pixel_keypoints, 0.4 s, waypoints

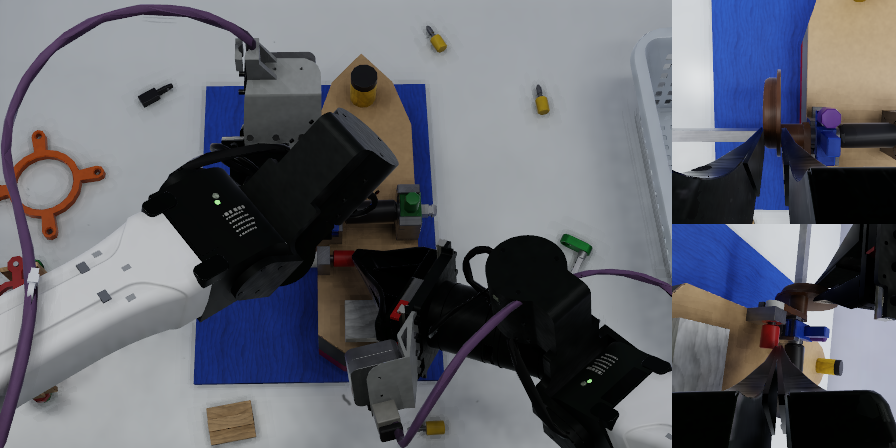R 25 36 777, -87 -20 44, -13 -79 -61, 0. L -50 -27 781, -4 -40 91, 100 -2 3, 13. Camera 860, 1 -37 -93

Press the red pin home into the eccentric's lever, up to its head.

R659610508537576513535552514 L443541500463459500432459501
